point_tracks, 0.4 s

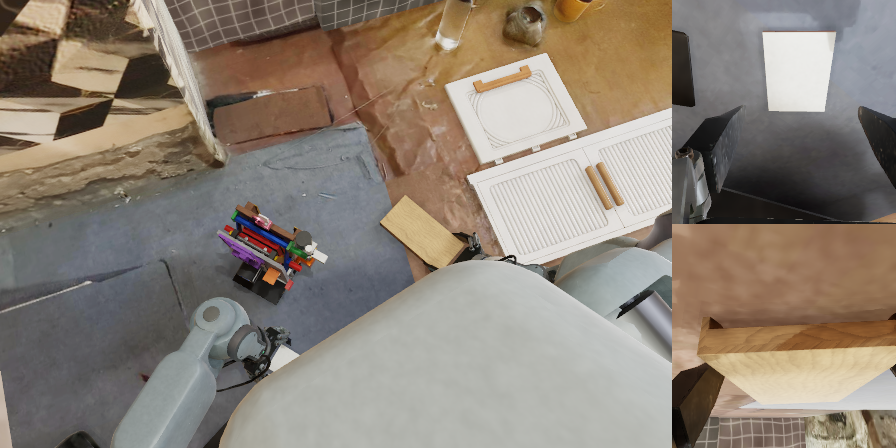R 243 60 1230, -52 -25 82, -67 71 -21, 97. L -119 287 1085, 23 41 89, 51 -82 25, 72. Camera 1202, 0 -29 -96
0: (474.5, 264.8, 1.132)
1: (452.7, 231.5, 1.243)
2: (421.8, 266.6, 1.218)
10: (259.3, 348.8, 0.978)
11: (291.1, 340.6, 1.096)
12: (267.8, 379.1, 1.073)

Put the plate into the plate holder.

0: (475.7, 263.4, 1.121)
1: (451.7, 232.0, 1.230)
2: (424.3, 263.3, 1.208)
10: (259.3, 348.8, 0.979)
11: (291.2, 340.5, 1.096)
12: (267.9, 379.2, 1.073)
